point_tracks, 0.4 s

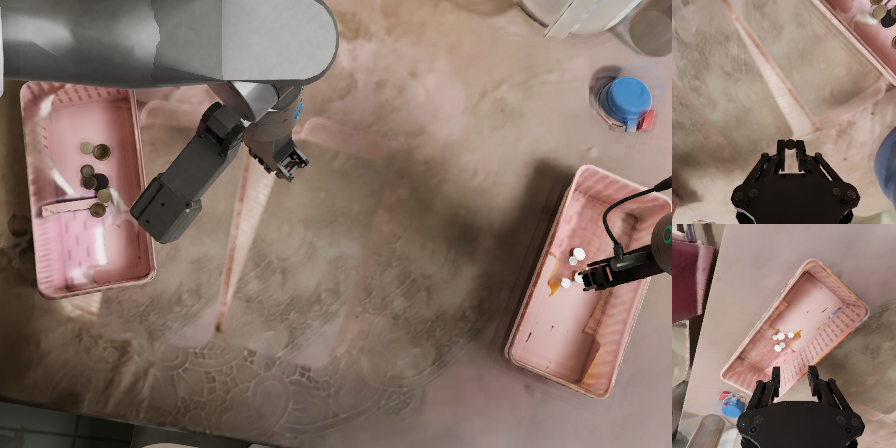R 267 48 751, -7 20 98, -96 26 -12, 33. L -71 -67 777, -8 19 98, -71 -70 7, 13. Camera 847, 8 -19 -98
0: (673.6, 254.3, 0.633)
1: (636.8, 266.7, 0.754)
2: (586.7, 281.3, 0.747)
10: (264.3, 118.7, 0.659)
11: (253.4, 145.5, 0.778)
12: (276.7, 168.3, 0.775)

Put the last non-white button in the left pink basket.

0: (673.4, 254.5, 0.633)
1: (636.7, 266.6, 0.754)
2: (586.6, 281.2, 0.748)
10: (130.0, 147.5, 0.645)
11: (141.6, 172.9, 0.763)
12: (161.4, 192.5, 0.761)
